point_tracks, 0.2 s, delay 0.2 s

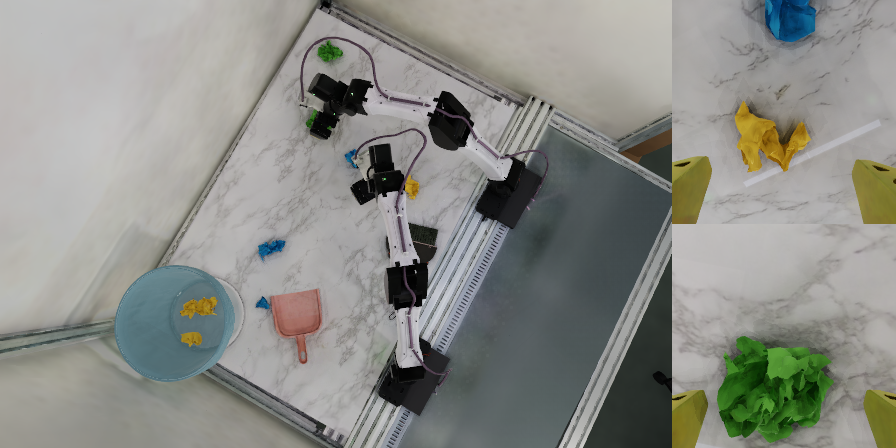R -49 -325 1368, -40 -1 92, 33 -93 14, 92. L 107 -115 1324, -10 -7 99, 85 -53 5, 78. Camera 1344, 0 -14 -99
0: (335.5, 108.2, 1.258)
1: (313.5, 133.9, 1.360)
2: (325.9, 100.5, 1.375)
10: (380.4, 184.1, 1.205)
11: (386.5, 176.2, 1.326)
12: (358.3, 193.7, 1.322)

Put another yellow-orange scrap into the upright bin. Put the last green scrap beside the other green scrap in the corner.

0: (334.0, 112.1, 1.275)
1: (312.0, 136.4, 1.378)
2: (325.3, 103.6, 1.392)
10: (377.5, 185.7, 1.240)
11: (382.2, 178.4, 1.363)
12: (355.4, 195.6, 1.355)
